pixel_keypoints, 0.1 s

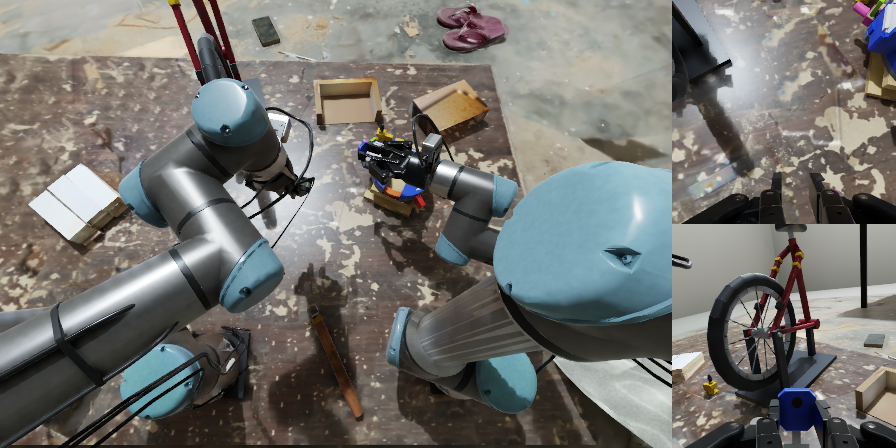R 74 -173 666, -81 -40 43, 58 -70 43, 31. L -109 -72 616, 5 19 98, 97 22 -9, 26. Camera 780, 2 -36 -93

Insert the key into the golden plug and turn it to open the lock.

R576416500528397510533390490 L464360491486418479465409490
